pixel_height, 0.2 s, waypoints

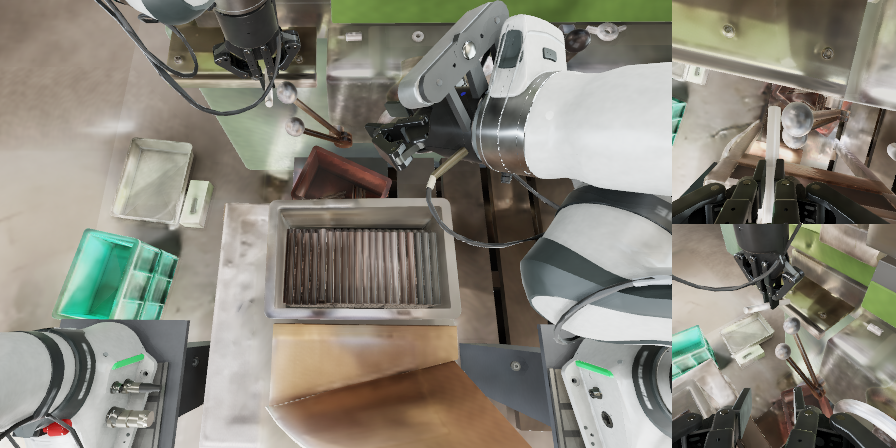R 57 424 272, -55 68 48, 66 0 75, 40. L -127 510 407, 0 100 3, 98 0 20, 12. Camera 723, -2 96 29, 100 2 0

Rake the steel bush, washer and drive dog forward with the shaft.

R384120299500500500499 L288086239493472498488
